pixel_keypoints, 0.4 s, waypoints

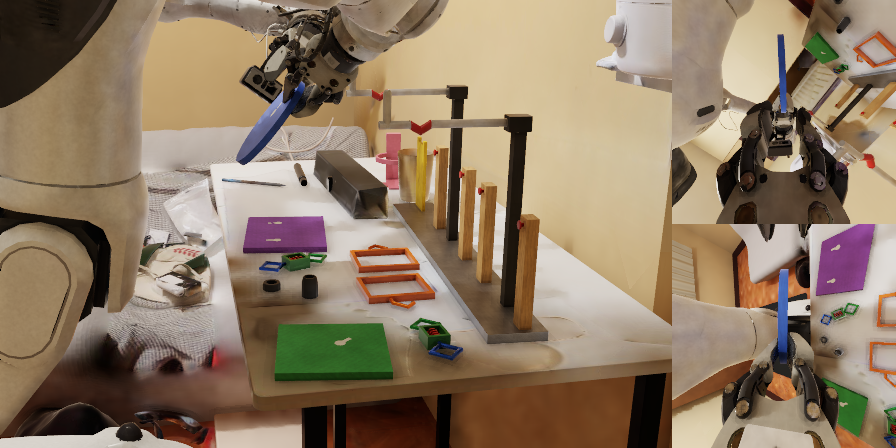R -62 -174 1150, -58 43 70, 77 58 28, 11. L -72 -223 1275, -16 66 -74, 77 55 32, 31. Camera 445, 0 -96 -29

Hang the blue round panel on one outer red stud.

R504245500450311501461325499 L469235501468304499441270498
